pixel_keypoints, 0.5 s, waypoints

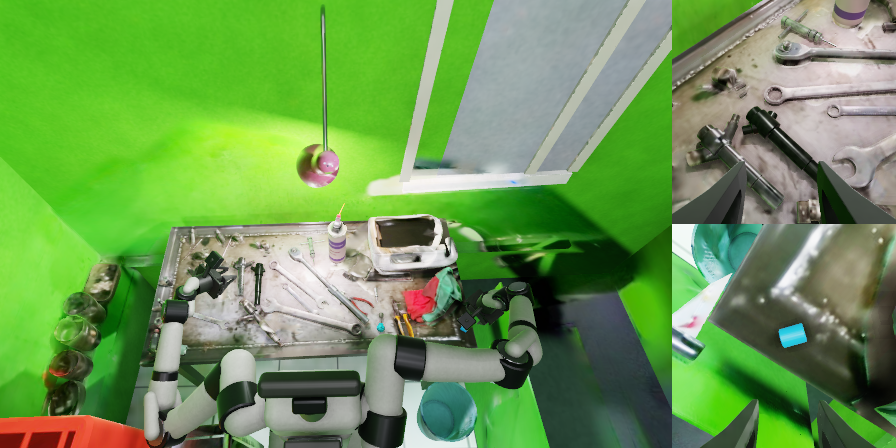R 462 310 1288, -6 60 80, -59 -66 46, 32. L -346 162 1268, 56 -16 81, 72 58 -38, 39. Camera 1337, 0 -56 -83

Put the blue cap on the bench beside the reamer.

R639630548636661545620646541 L364590500401584498388565501
